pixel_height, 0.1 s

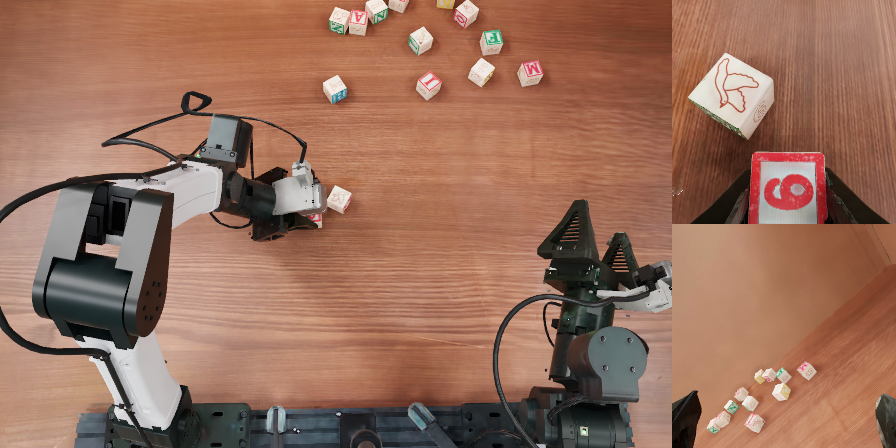R 317 667 210, 29 0 96, 75 63 -22, 91. L -54 855 291, 70 71 2, 5 -2 -100, 29. Camera 876, -1 95 31, 100 1 0

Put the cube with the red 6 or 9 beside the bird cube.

R600227207498500500498 L309216022500500500493
